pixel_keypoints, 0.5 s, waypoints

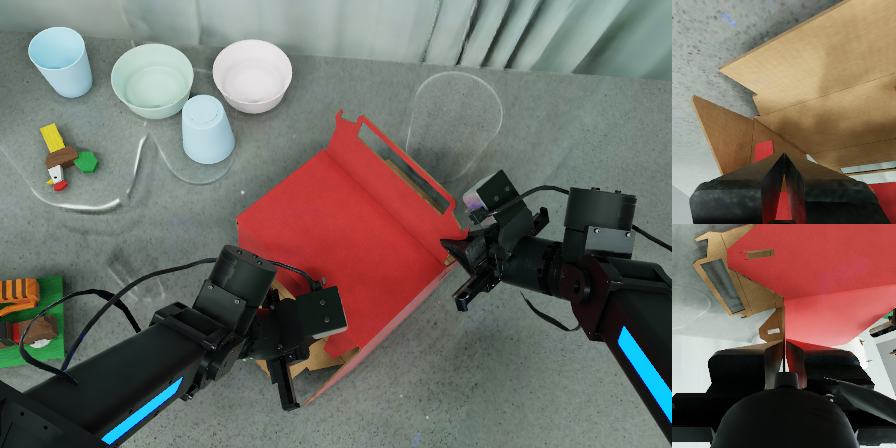R 138 24 756, -65 -17 74, -69 53 -49, 3. L -30 145 792, 56 19 81, -23 -90 37, 0. Camera 853, 8 -40 -91

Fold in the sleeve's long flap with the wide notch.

R702562500617524498609536501 L393763464461730467466754468
